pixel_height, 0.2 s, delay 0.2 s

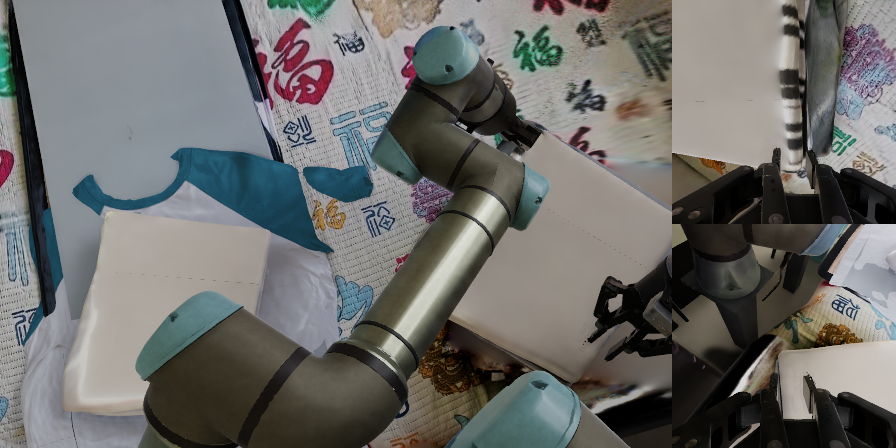R 391 1123 288, -40 87 -27, -74 -13 66, 30. L 281 1086 607, 48 87 11, -67 29 68, 29. Camera 1300, 0 92 39, 100 0 0

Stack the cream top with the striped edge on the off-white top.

R599347165500500500501 L518140203500499501501
